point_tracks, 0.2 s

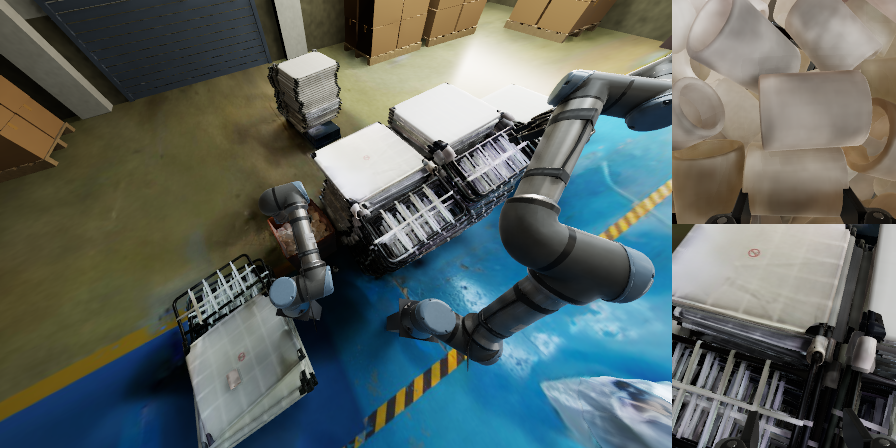R 656 -326 691, -41 8 91, 64 -68 35, 60. L -248 50 1539, 6 74 67, 60 -57 57, 63. Camera 1592, -7 -51 -86
0: (563.6, 115.4, 0.582)
1: (510.9, 141.0, 0.677)
2: (517.7, 129.8, 0.705)
10: (303.1, 219.1, 1.459)
11: (309.2, 227.2, 1.563)
12: (302.2, 233.2, 1.516)

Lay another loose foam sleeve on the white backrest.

0: (563.5, 115.4, 0.582)
1: (510.9, 141.0, 0.677)
2: (517.6, 129.8, 0.705)
10: (303.0, 218.7, 1.455)
11: (308.2, 227.7, 1.553)
12: (303.1, 232.0, 1.519)
